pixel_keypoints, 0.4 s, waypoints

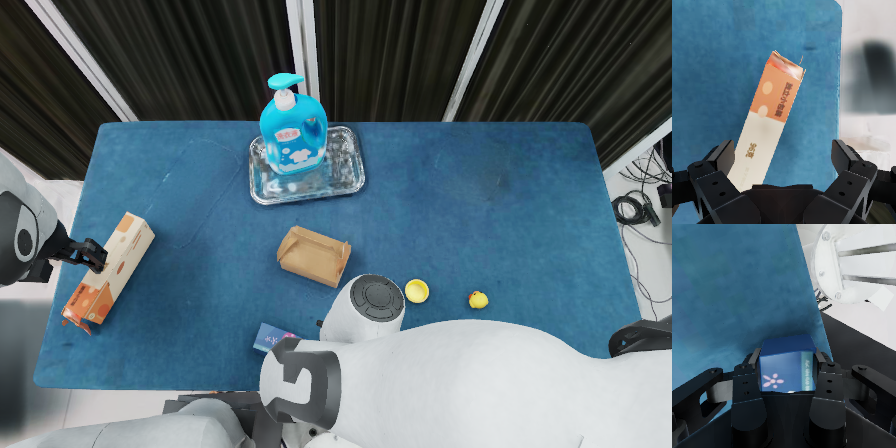R -13 259 795, -20 52 83, -32 77 -55, 40. L -469 76 750, -11 47 87, -99 -6 -9, 85. Camera 863, -1 -36 -93

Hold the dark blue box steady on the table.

R515674502503695488500710515 L215556490218570503272606489
